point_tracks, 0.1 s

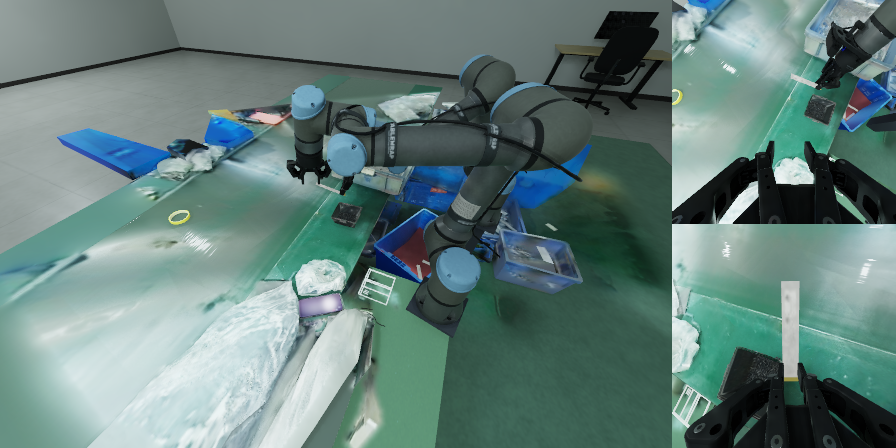R 30 -152 1154, -38 76 52, 4 -55 83, 23. L -84 -145 825, -6 40 92, 100 -1 7, 48. Camera 803, 0 -72 -70
0: (353.2, 168.7, 1.091)
1: (342.3, 193.4, 1.135)
2: (342.5, 189.3, 1.172)
10: (309.6, 157.2, 0.715)
11: (321.1, 180.4, 0.827)
12: (300.5, 180.5, 0.822)

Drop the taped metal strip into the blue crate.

0: (348.5, 169.6, 1.094)
1: (337.2, 194.6, 1.127)
2: (335.4, 190.6, 1.161)
10: (298.7, 159.2, 0.750)
11: (314.0, 183.3, 0.855)
12: (294.8, 180.9, 0.862)
